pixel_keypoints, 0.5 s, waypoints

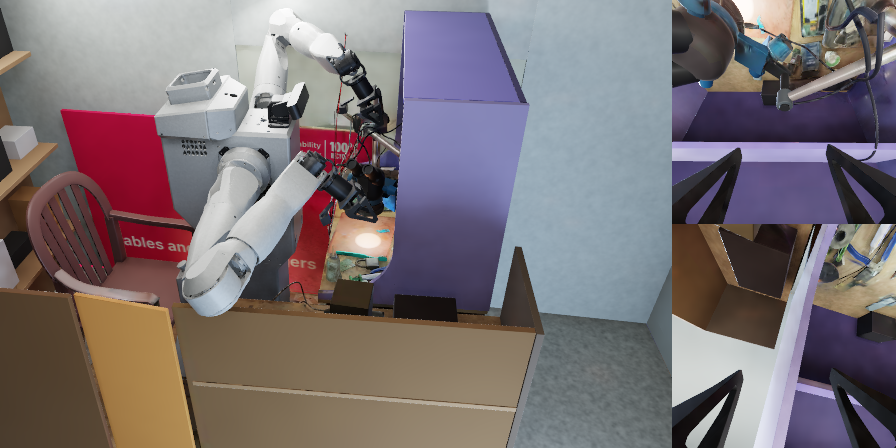R 95 -29 1603, 76 59 27, -6 -35 94, 89. L 147 -353 1950, 54 73 41, 10 -55 83, 89. Camera 1219, 0 -83 -56

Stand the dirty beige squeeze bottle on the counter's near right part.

R499472494512543510511513506
